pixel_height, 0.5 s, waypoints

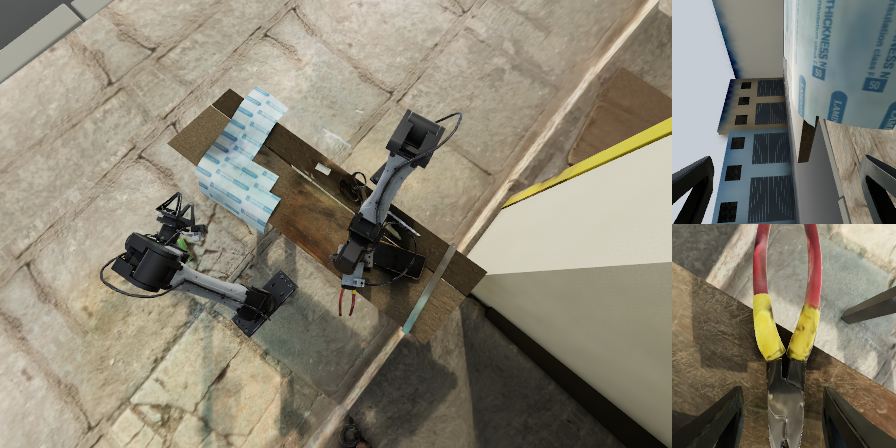R 64 1027 46, -6 89 -45, -99 0 12, 51. L -466 1021 261, 32 6 95, -3 100 -5, 97. Camera 1077, 1 98 18, 100 -1 0

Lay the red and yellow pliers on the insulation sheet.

R351273035499502500501 L185202056500500500501
